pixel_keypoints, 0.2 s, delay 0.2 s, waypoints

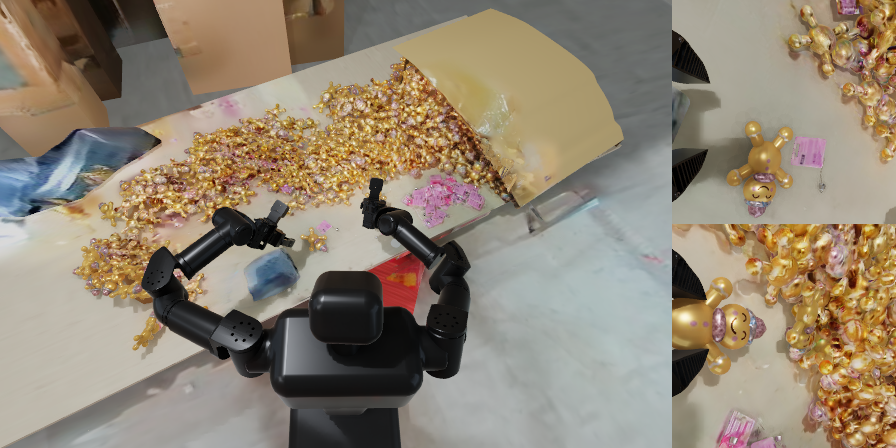R 161 -92 1531, 13 -26 96, 98 15 -10, 41. L -192 53 1416, 28 11 95, 81 51 -30, 55. Camera 1346, -1 -50 -87

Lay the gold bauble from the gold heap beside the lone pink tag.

R533502481525490481537491485 L436517500459529499442512501
